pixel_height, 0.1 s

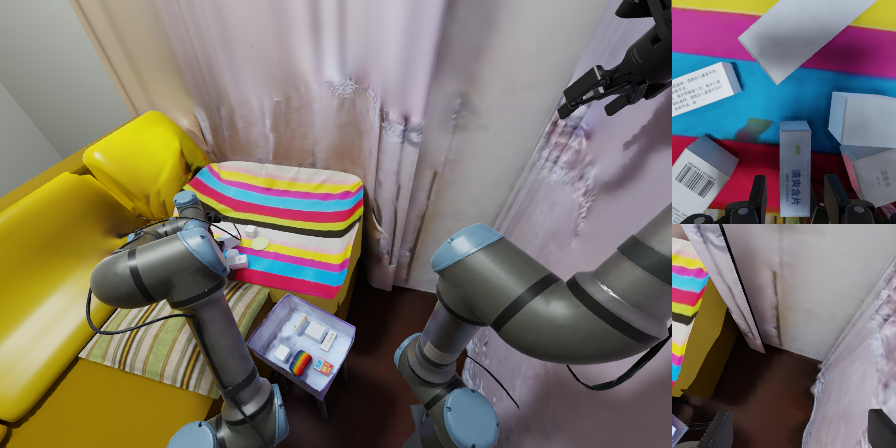R 457 247 524, -4 87 48, 100 0 8, 88. L -537 919 741, 0 100 0, 99 0 -12, 42. Camera 977, -2 71 71, 100 3 0

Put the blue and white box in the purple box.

R583114729500500500501 L216260033500500500499
